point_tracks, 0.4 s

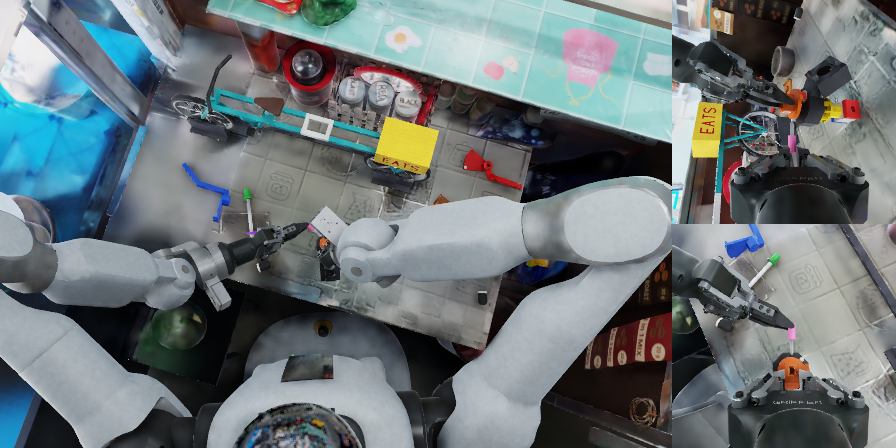R -14 41 1074, -21 -1 98, 67 -73 14, 18. L -66 6 1089, 84 -34 43, -26 44 86, 9. Camera 1182, 0 -18 -98
0: (341.9, 246.9, 0.956)
1: (323.2, 250.7, 1.071)
2: (335.3, 237.2, 1.076)
10: (253.2, 247.3, 1.037)
11: (303.3, 229.8, 1.101)
12: (306.2, 223.8, 1.076)

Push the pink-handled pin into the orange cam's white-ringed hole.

0: (342.3, 248.6, 0.963)
1: (326.0, 249.8, 1.079)
2: (333.7, 241.2, 1.082)
10: (253.5, 247.6, 1.037)
11: (304.1, 229.2, 1.097)
12: (306.1, 225.0, 1.080)
